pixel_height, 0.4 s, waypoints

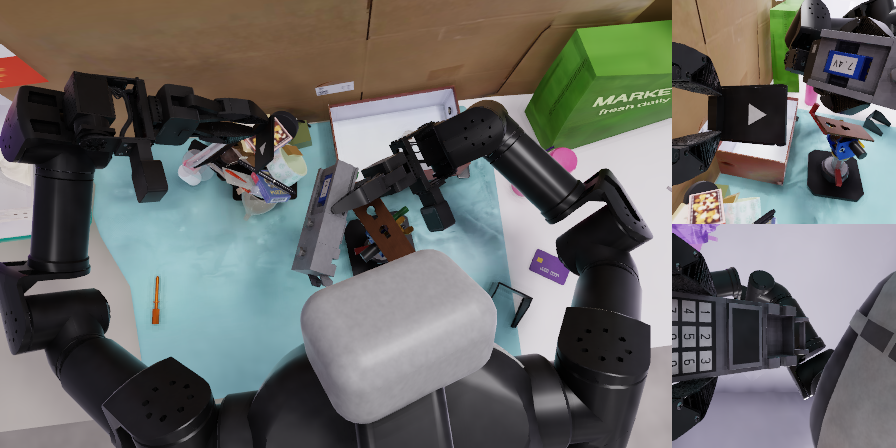R -21 738 134, -77 -36 -52, 45 -89 -5, 72. L -130 767 287, 78 62 13, -58 78 -23, 35. Camera 1116, 0 99 16, 100 0 0

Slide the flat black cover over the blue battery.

R322213378500500500459 L333115377519528480465
